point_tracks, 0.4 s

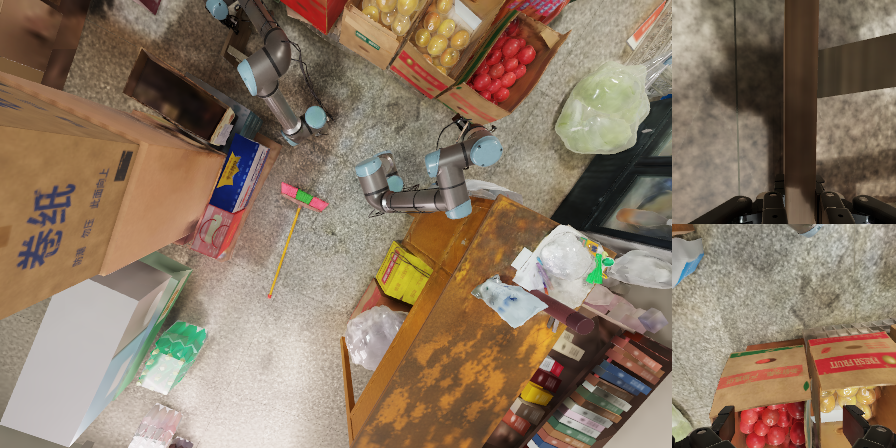R 487 -360 901, 26 -55 80, -77 -61 -17, 87. L -546 -1040 1304, 11 -3 99, 87 48 -8, 24. Camera 1644, 6 22 -97
0: (473.4, 135.3, 0.805)
1: (476.9, 136.8, 0.910)
2: (457.2, 117.1, 0.892)
10: (221.5, 11.8, 1.185)
11: (237.7, 32.2, 1.302)
12: (230.9, 28.8, 1.306)

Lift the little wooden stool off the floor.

10: (219.6, 9.2, 1.165)
11: (234.5, 29.2, 1.284)
12: (231.2, 27.6, 1.285)
